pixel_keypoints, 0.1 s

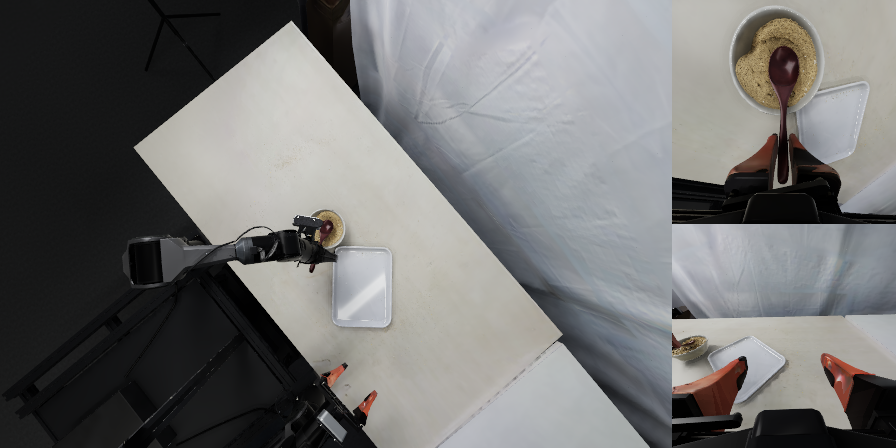R 56 419 747, 72 -64 27, 67 74 -2, 100. L -59 88 835, 22 18 96, 95 19 -26, 11. Camera 942, 0 -5 -100

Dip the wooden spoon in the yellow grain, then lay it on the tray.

L468535521484543520477541516
